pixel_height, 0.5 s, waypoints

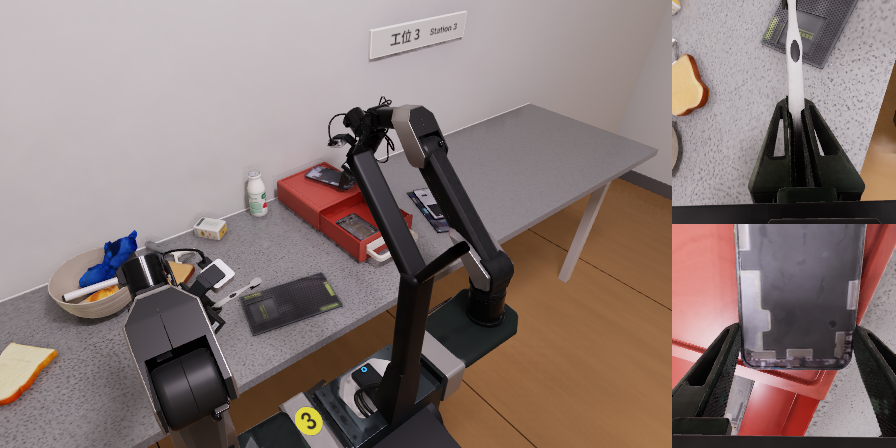R 35 699 1148, -35 91 22, 54 1 84, 73. L -229 630 575, 22 66 72, 75 36 -55, 10. Camera 800, 0 60 80, 100 0 0

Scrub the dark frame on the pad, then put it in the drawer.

R338188132507482519460 L214308170500500500490
